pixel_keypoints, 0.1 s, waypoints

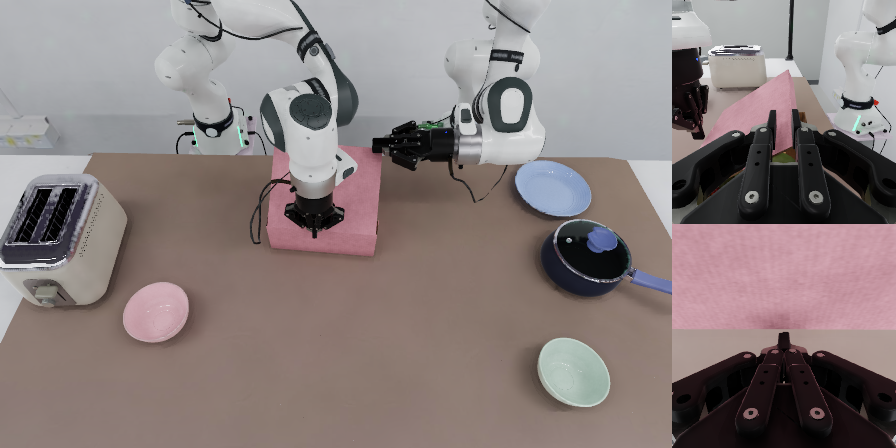R -47 18 951, -3 58 81, 100 9 -3, 0. L 94 -176 951, -99 -1 12, 8 -82 57, 18. Camera 900, 2 -58 -81

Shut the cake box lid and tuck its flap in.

R480474520475521518487523518 L592395533540389530539403534
